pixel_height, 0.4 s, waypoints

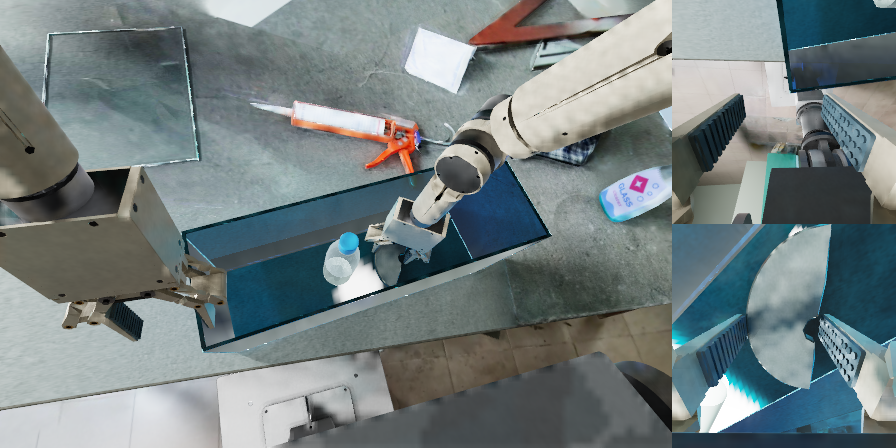R 168 604 189, 0 100 0, 95 0 -33, 59. L -130 344 29, 5 96 -28, 98 0 17, 62. Base. Head -14 69. Camera 631, 9 92 38, 100 -9 0

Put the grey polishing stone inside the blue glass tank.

R390253020500500500515 L173322286501501501501 E500499
